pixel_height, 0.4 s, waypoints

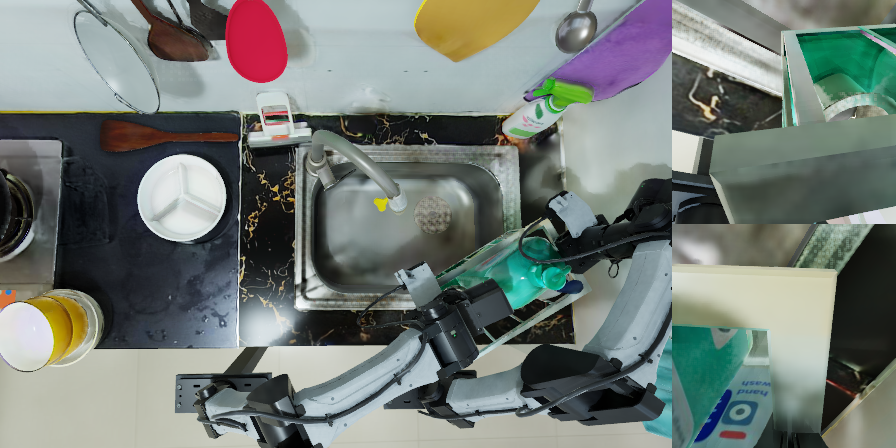R 450 726 17, -10 99 -4, 84 10 53, 3. L 217 743 -114, 25 96 -7, 84 -18 50, 3. Camera 873, 2 100 8, 100 -2 0

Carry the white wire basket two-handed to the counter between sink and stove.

R555247141499500500497 L440315135499498498497
